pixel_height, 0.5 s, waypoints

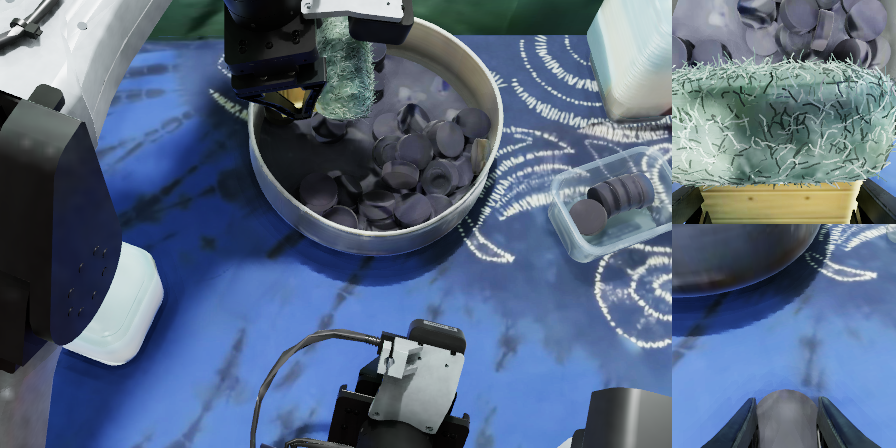R 97 698 189, 20 50 85, 97 0 -22, 30. L -1 562 389, 26 97 0, 5 -2 -100, 68. Camera 715, 5 91 41, 100 -5 0

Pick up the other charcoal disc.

R418301078485514535470 L298069153500500500459
